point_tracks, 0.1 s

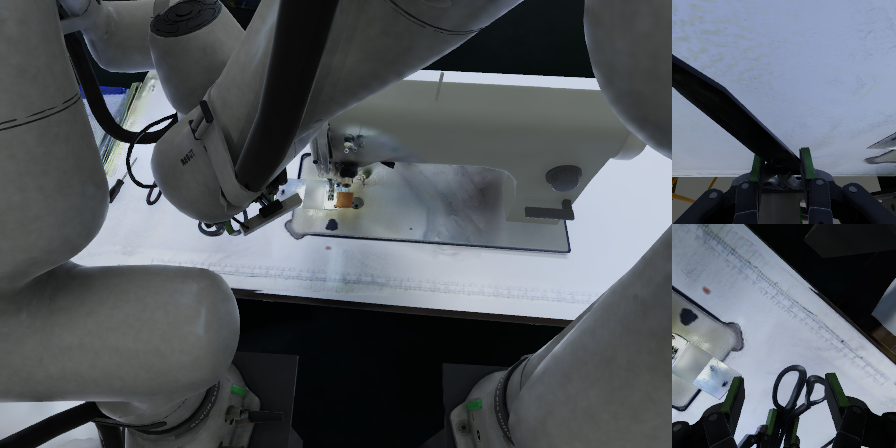R -134 -15 714, 1 52 86, -80 51 -30, 73. L -212 -67 859, 9 92 37, 99 -11 3, 35. Camera 723, -3 -51 -86
0: (233.6, 166.2, 0.611)
1: (274.6, 199.6, 0.728)
2: (223.2, 229.9, 0.700)
10: (210.2, 123.8, 0.814)
11: (237.3, 186.7, 0.860)
12: (208.0, 189.9, 0.858)

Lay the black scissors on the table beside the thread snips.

0: (233.5, 166.2, 0.611)
1: (274.6, 199.6, 0.728)
2: (223.2, 229.9, 0.700)
10: (211.0, 124.7, 0.823)
11: (227.9, 188.0, 0.869)
12: (217.1, 189.0, 0.868)
